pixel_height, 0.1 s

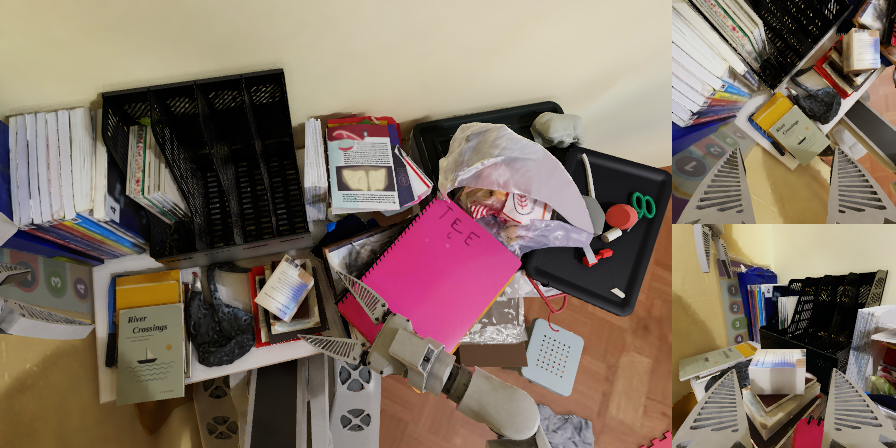R 0 689 62, -84 25 49, 51 2 86, 119. L -370 529 51, 7 100 2, 81 -4 -58, 119. Camera 832, 3 95 30, 100 -3 0

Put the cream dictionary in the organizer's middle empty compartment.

R320305140502494501499
